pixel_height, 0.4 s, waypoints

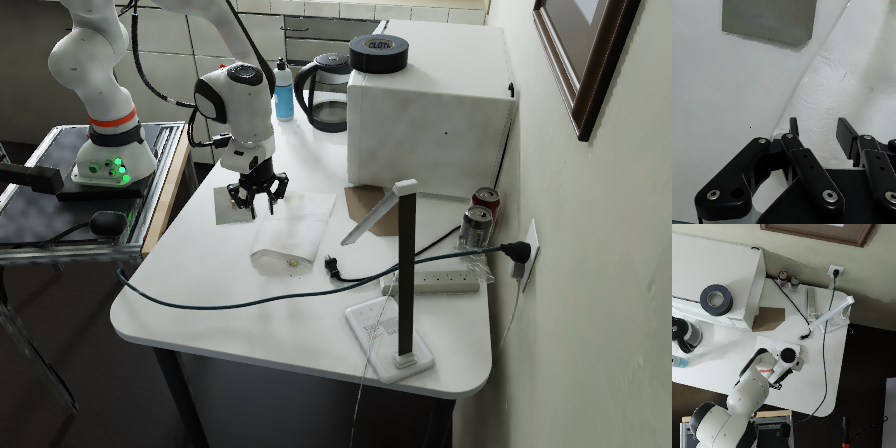R -176 712 891, -1 100 5, 93 -1 36, 42. Camera 795, 0 64 76, 100 0 0

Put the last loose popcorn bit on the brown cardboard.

R291244065495553501501
